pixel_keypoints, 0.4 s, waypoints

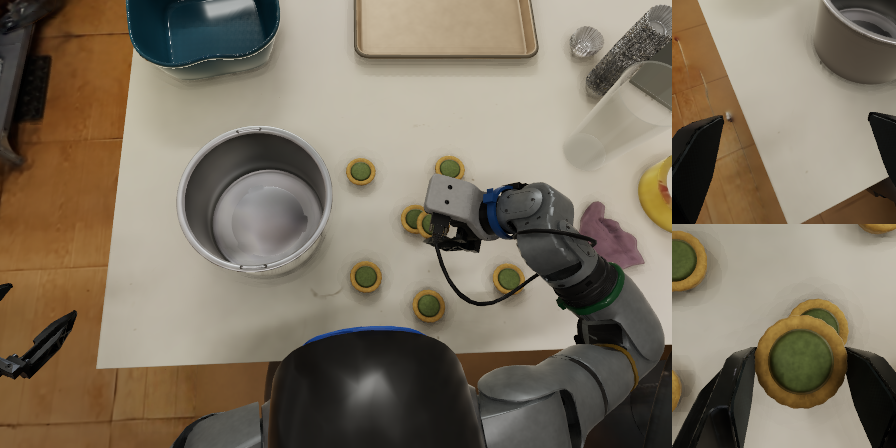R 146 1 631, -52 10 85, 26 -93 27, 49. L -332 90 467, 30 -56 77, 94 33 -12, 82. Camera 665, 0 -29 -96

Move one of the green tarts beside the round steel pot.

R607484537552551522548492522
